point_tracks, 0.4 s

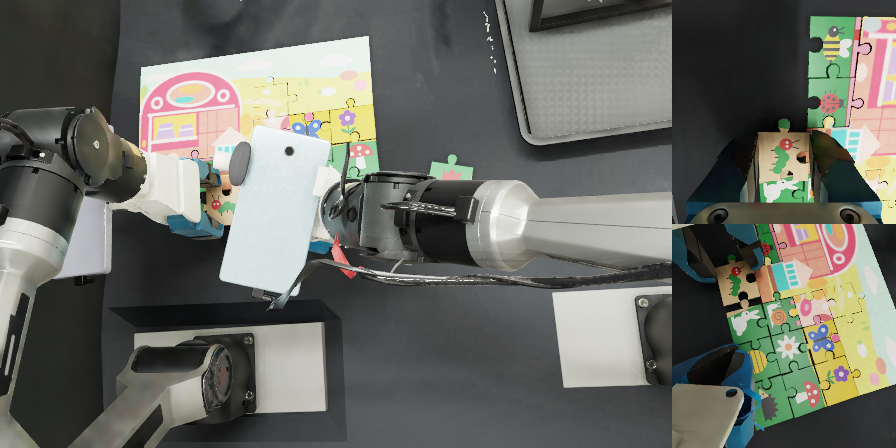R -39 -13 707, -34 -5 94, 23 -97 3, 0. L -155 -23 731, 14 12 98, -6 -99 13, 45. Camera 703, -16 -21 -96
0: (338.0, 217.5, 0.594)
1: (302.1, 221.5, 0.707)
2: (305.9, 205.3, 0.707)
10: (171.4, 188.3, 0.613)
11: (210.6, 179.6, 0.735)
12: (212.6, 231.2, 0.726)

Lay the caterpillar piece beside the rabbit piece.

0: (338.3, 217.3, 0.594)
1: (302.5, 221.3, 0.707)
2: (306.3, 205.1, 0.707)
10: (172.0, 190.5, 0.611)
11: (210.8, 181.6, 0.733)
12: (212.9, 229.8, 0.726)
